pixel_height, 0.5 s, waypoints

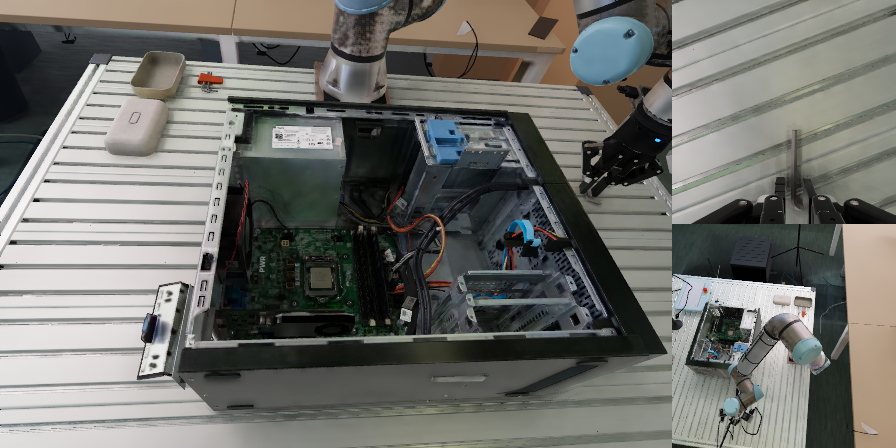R 536 463 466, 0 100 0, 95 0 -31, 18. Camera 483, 8 80 59, 99 -10 0

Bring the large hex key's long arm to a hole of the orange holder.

R590189014
